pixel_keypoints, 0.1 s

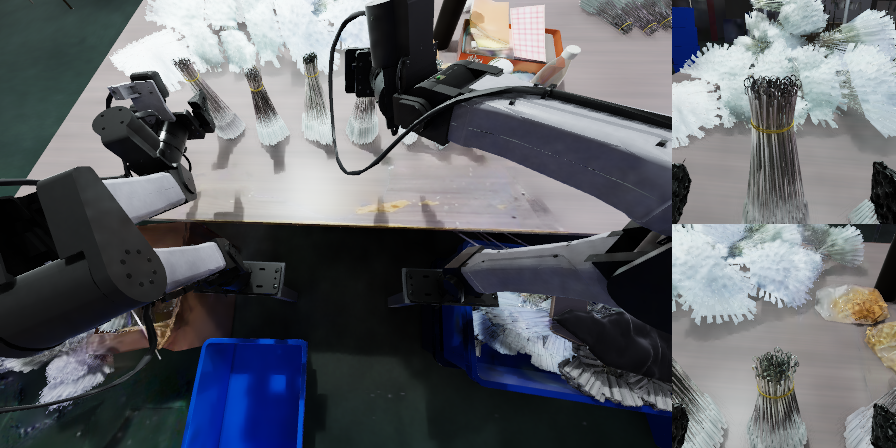R 82 -309 430, -2 -74 67, 100 -3 -1, 89. L -334 -273 489, -4 -92 38, 100 -6 -3, 90. Camera 560, -2 -37 -93

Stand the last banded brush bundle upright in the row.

done
